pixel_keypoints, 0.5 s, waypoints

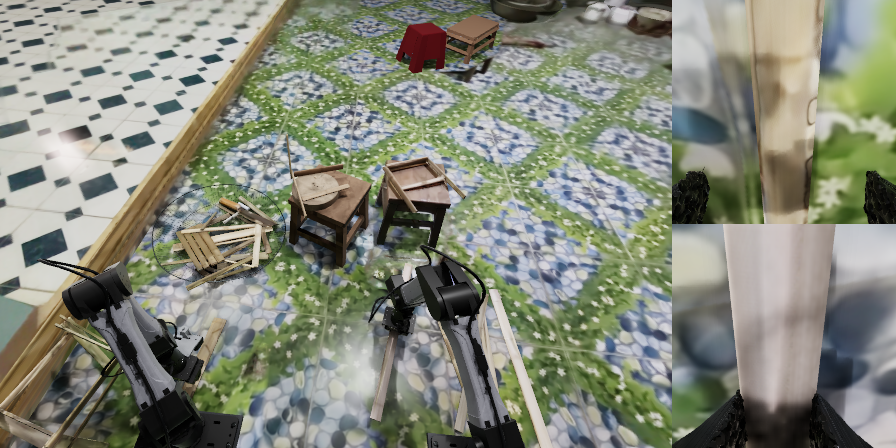R 204 367 1116, -3 64 77, 95 25 -18, 31. L -458 457 986, -4 64 76, 98 18 -10, 77. Camera 843, 3 -65 -76

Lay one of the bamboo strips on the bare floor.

R533647495524665495534672494 L338704500365727500338717500
